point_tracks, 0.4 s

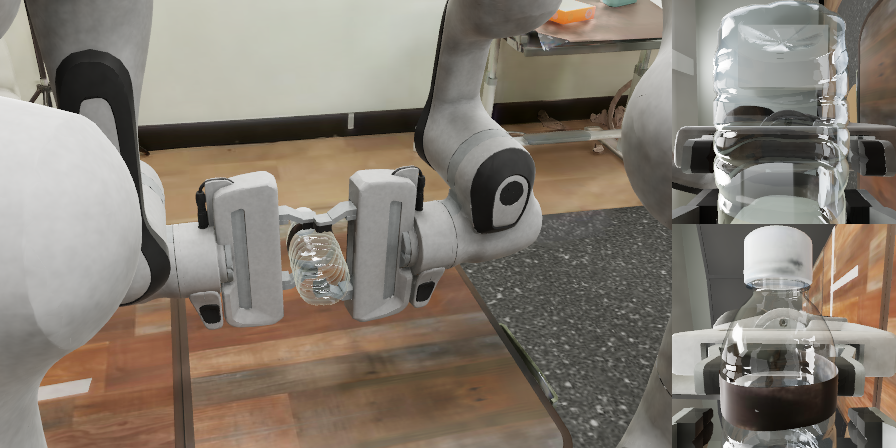R -15 39 834, -94 16 -31, -3 86 51, 78. L -34 27 851, 98 -11 18, 0 86 52, 58. Camera 636, 0 -85 -52
0: (413.7, 239.7, 0.871)
1: (323.8, 221.1, 0.808)
2: (322.5, 289.5, 0.859)
10: (208.9, 257.8, 0.829)
11: (308.8, 271.8, 0.871)
12: (307.4, 218.6, 0.831)

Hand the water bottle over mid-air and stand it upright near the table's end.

0: (410.0, 240.1, 0.862)
1: (317.4, 224.3, 0.802)
2: (319.2, 292.8, 0.852)
10: (208.8, 257.5, 0.829)
11: (308.7, 269.6, 0.870)
12: (307.5, 220.9, 0.833)
